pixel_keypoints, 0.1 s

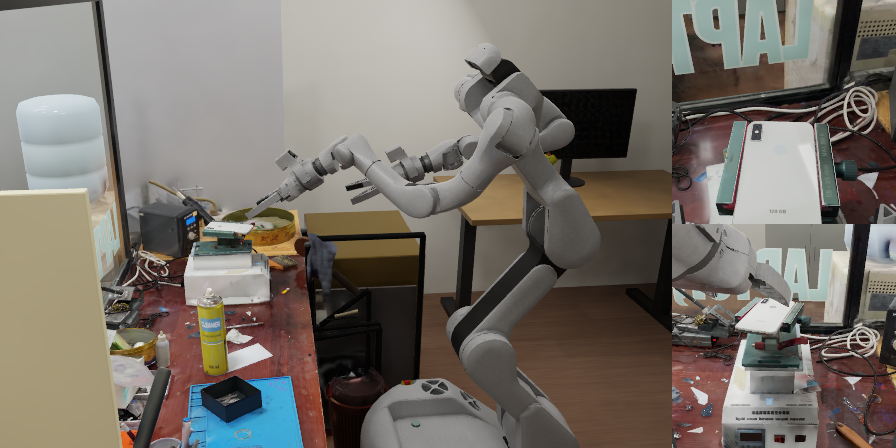R 49 -95 2095, -93 38 4, -11 -36 93, 119. L -248 -47 2025, -81 49 33, 17 -34 93, 103. Camera 949, 0 -94 -34

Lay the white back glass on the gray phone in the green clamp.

R550434500518465502513447498 L450449500426469502414489497
